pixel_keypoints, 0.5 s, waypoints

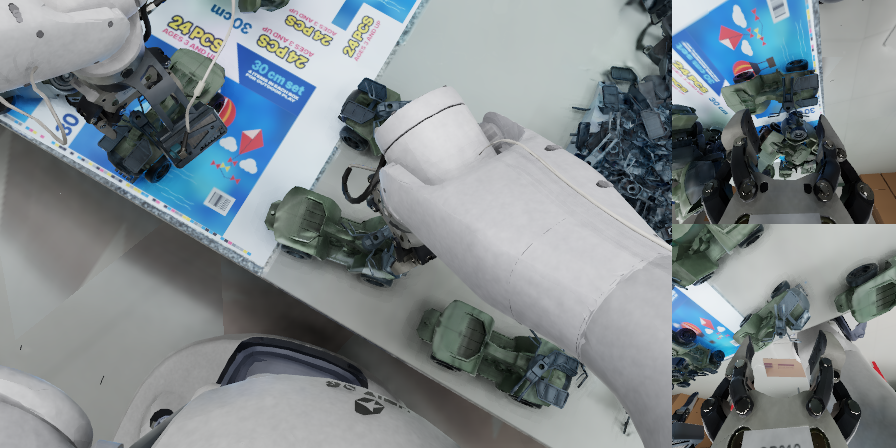R 66 6 743, -7 22 97, 51 84 -15, 79. L -233 -134 750, -8 22 97, -72 66 -21, 80. Camera 857, 8 -22 -97

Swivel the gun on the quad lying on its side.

R587454521551458514581533520 L278260500272369500335294499
